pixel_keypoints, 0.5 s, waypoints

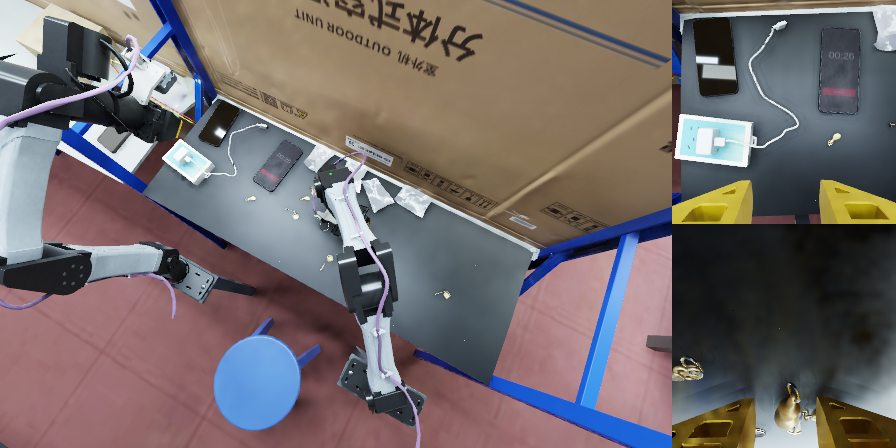R 68 30 860, 38 48 79, 50 -83 26, 23. L -335 -206 604, 24 -16 96, 86 48 -13, 26. Camera 847, 1 -28 -96

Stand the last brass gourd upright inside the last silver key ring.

R509483498521522500526507497 L278330499344356499324339500
